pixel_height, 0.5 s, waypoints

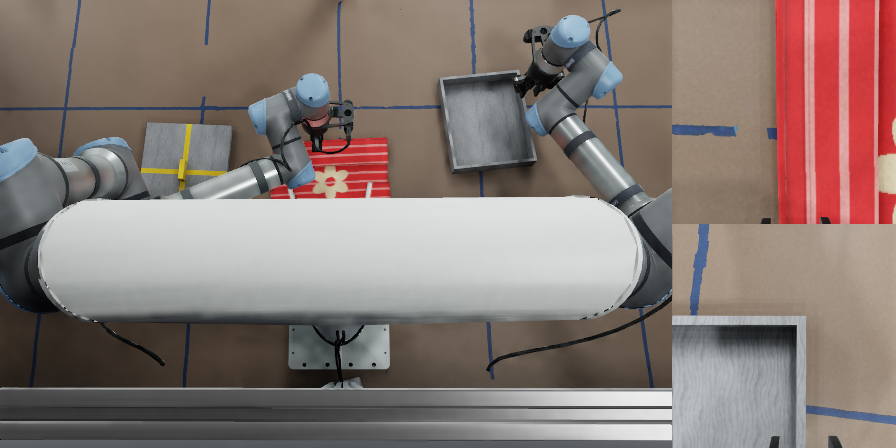R 516 1510 754, 0 100 0, 99 0 11, 36. L -68 1561 638, 0 100 0, 3 0 -100, 37. Camera 1602, -1 97 24, 100 1 0

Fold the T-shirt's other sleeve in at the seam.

R529092092500500500499 L318142021499499499500
